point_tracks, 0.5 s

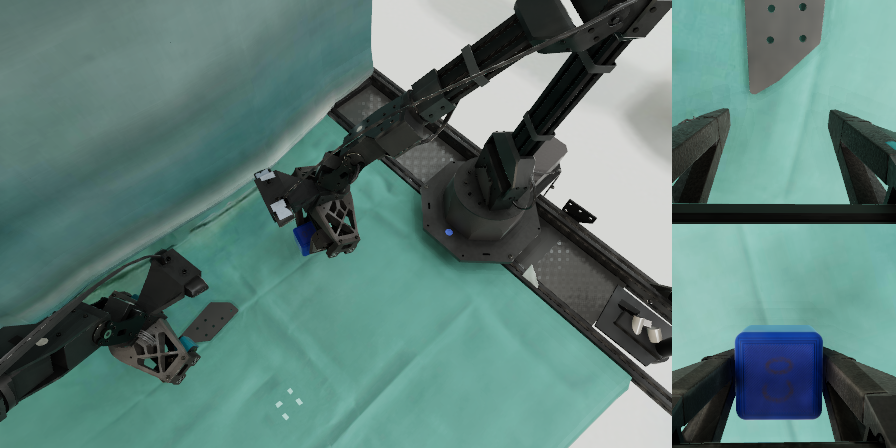R -48 24 723, -37 59 72, -45 -79 42, 39. L -252 182 665, 11 34 93, 79 53 -29, 56. Camera 724, -1 -46 -89
0: (333.6, 192.1, 0.637)
1: (315.0, 252.6, 0.711)
2: (300.0, 224.2, 0.736)
10: (129.3, 333.5, 0.553)
11: (189.9, 356.7, 0.654)
12: (156.5, 326.7, 0.676)

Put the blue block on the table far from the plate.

0: (358.1, 186.9, 0.677)
1: (335.4, 241.0, 0.754)
2: (325.0, 219.1, 0.775)
10: (162.4, 315.4, 0.589)
11: (215.5, 339.6, 0.690)
12: (183.1, 310.7, 0.712)
